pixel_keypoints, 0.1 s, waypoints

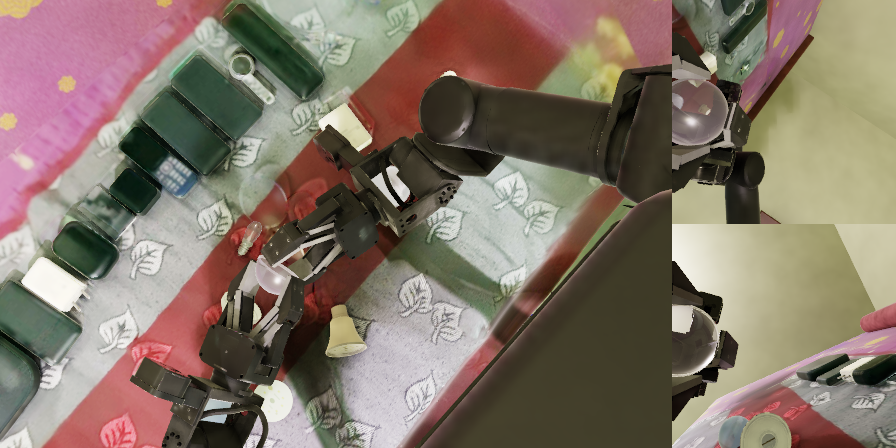R -66 52 837, -82 56 -13, 21 50 84, 59. L -73 64 830, 38 -92 12, 76 24 -60, 56. Camera 989, 0 -18 -98

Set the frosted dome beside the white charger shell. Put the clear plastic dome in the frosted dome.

R526481500436543502453584498 L399722500471599490410563509
